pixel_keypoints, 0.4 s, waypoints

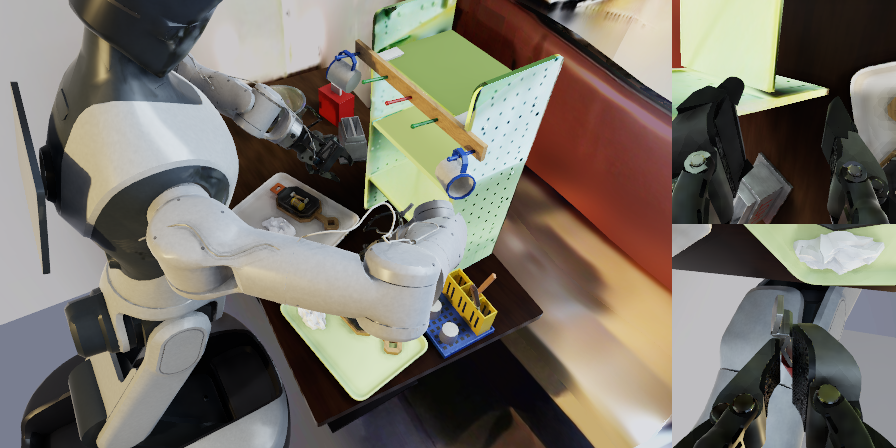R 37 109 1147, -63 39 67, 12 90 -41, 6. L 15 -131 1245, 75 47 46, -59 79 15, 42. Camera 1077, 0 -65 -76

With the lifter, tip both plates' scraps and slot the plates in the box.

R560551498520562498520574500 L468391472499449471515424464
